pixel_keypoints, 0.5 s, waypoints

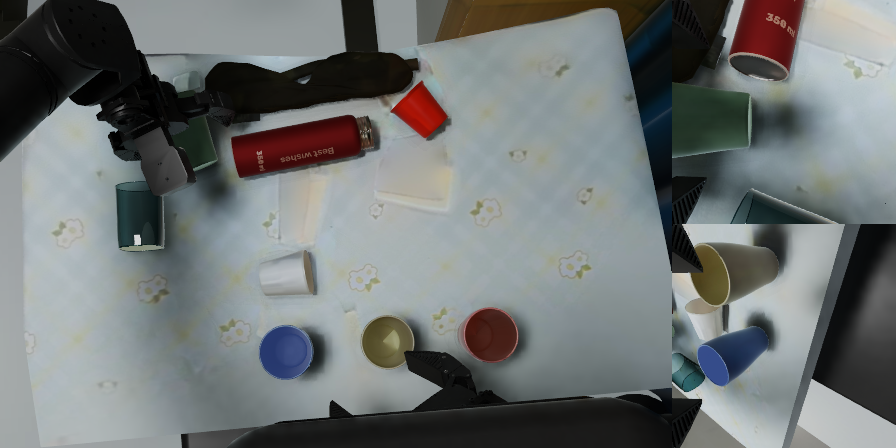R 33 185 842, -56 -19 81, -79 42 -45, 108. L -203 -125 1009, 19 5 98, -91 38 16, 108. Camera 1009, 0 -15 -99

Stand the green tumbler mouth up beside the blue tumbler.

R594794500567692500485774500 L322348510333388505382355513
